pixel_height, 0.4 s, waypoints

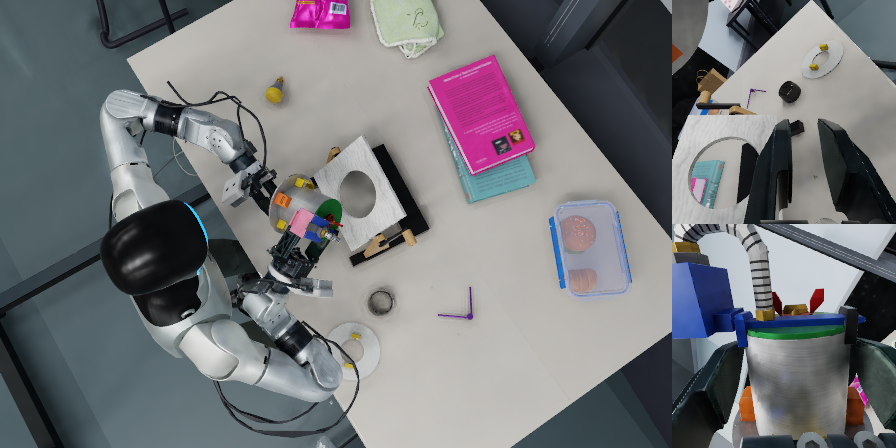R -31 905 222, 54 -42 73, 51 85 12, 71. L -104 1047 275, 57 36 -74, -73 62 -27, 18. Camera 1229, 0 97 24, 100 0 0

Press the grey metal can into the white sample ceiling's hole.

R318224322499501500487 L287211189531494474501
